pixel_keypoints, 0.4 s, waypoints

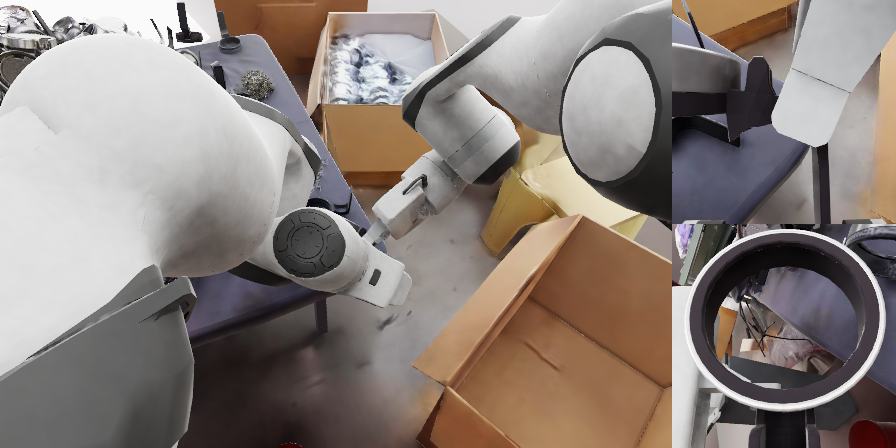R 55 29 713, -73 68 5, 21 16 97, 21. L 24 71 699, 18 18 97, 89 40 -24, 45. Camera 696, -1 -62 -78

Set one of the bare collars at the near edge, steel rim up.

R586451501531523505534526496 L471508476508553473474524479
